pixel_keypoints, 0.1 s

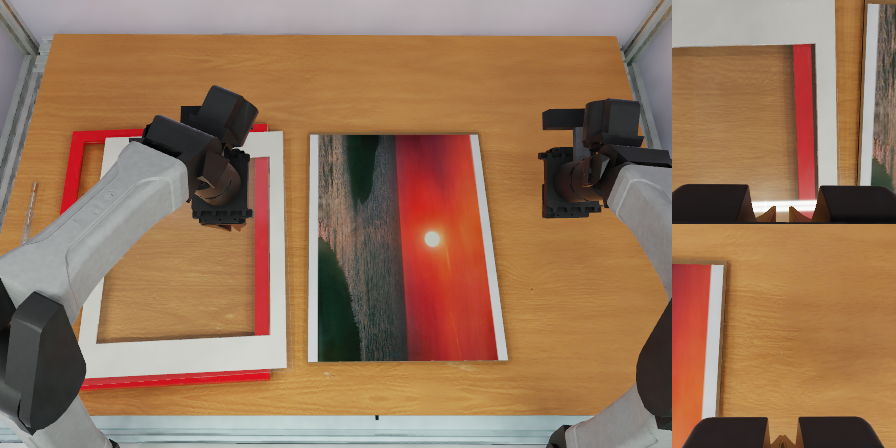R 332 -16 866, -4 -1 100, 100 -2 4, 0. L -151 4 811, 3 14 99, 100 -1 -2, 11. Camera 843, 2 -40 -92

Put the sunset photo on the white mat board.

R735493504689493502704494504 L412480501440489502416491502
